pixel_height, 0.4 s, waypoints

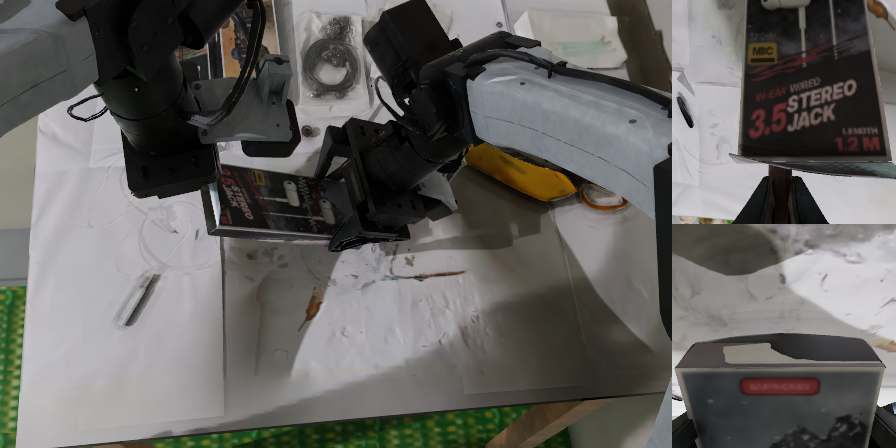R 31 657 297, -55 82 -15, 23 -2 -97, 70. L -98 555 283, 9 100 3, 22 1 -98, 10. Camera 713, 5 92 39, 100 -5 0

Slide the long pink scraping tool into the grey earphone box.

R333211056500500500496 L191172157502500500497
